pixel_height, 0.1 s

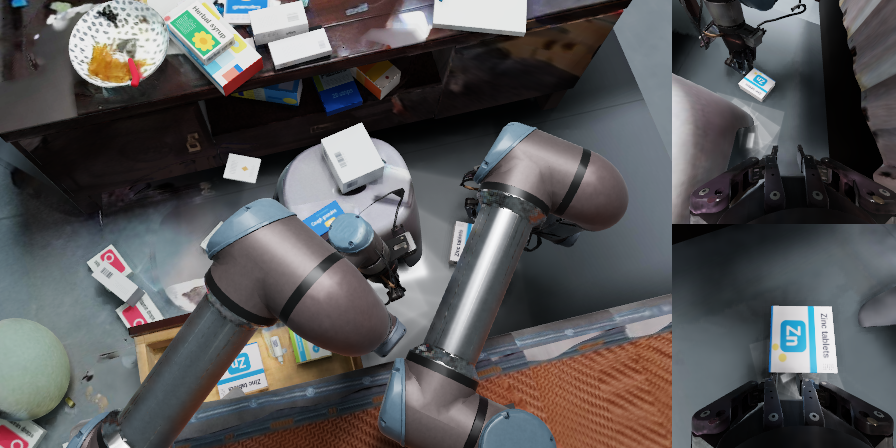R 388 1670 557, -3 98 -18, -98 1 20, 33. L 134 1470 348, 36 93 -10, 30 -22 -93, 32. Camera 1695, 0 95 32, 100 0 0

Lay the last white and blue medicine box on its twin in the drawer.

R485224027499502500499 L397284222500500500499
